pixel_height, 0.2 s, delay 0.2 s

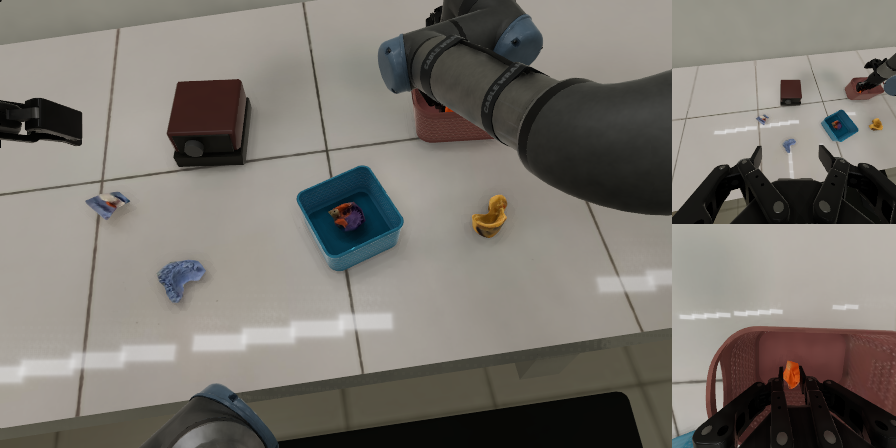R 165 825 731, 0 100 0, 100 0 8, 26. L -346 445 380, 2 88 47, 100 -2 -2, 88. Camera 866, -6 86 51, 100 6 0

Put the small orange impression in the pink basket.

R449118020500500500514
